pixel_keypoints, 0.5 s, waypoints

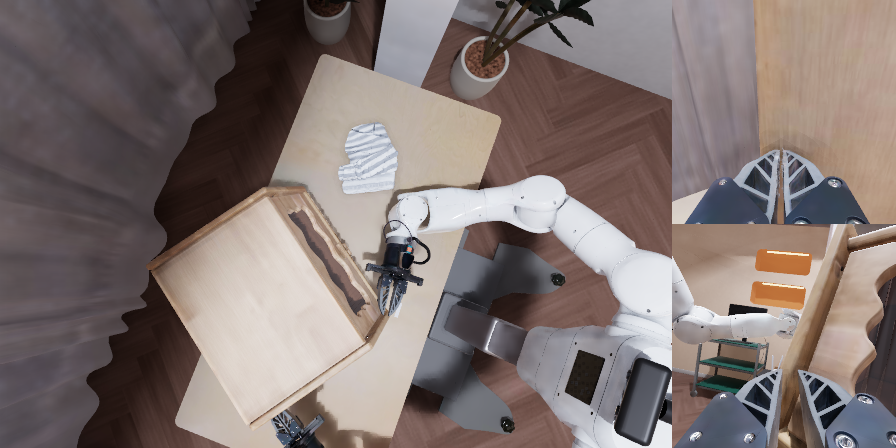R 123 208 1023, -21 94 -28, -96 -26 -13, 13. L -142 426 971, -65 -72 25, 75 -65 7, 0. Camera 1249, 0 -11 -99

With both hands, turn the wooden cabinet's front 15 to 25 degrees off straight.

R558554501554626501545622502 L471838500442770500435778500
